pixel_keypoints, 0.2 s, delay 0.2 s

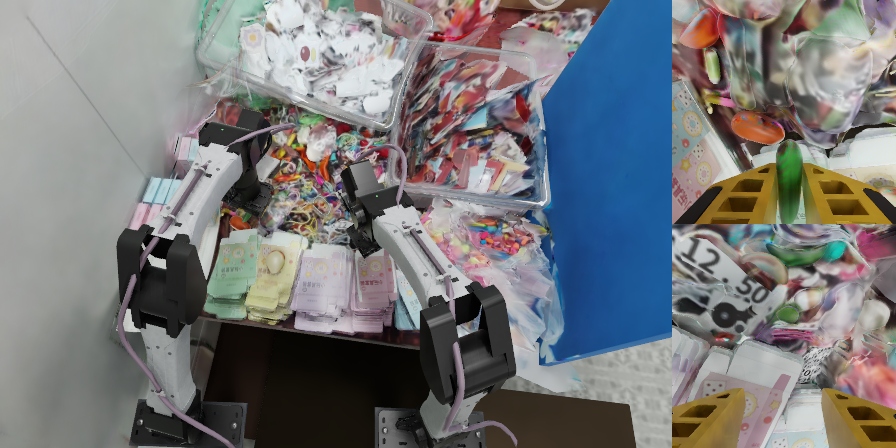R 88 25 870, 13 18 97, 84 -54 -1, 44. L -180 -35 885, -6 39 92, 93 37 -9, 12. Camera 914, 2 -40 -91

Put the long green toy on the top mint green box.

R521478521516511517535472521 L391471486412513486400513483
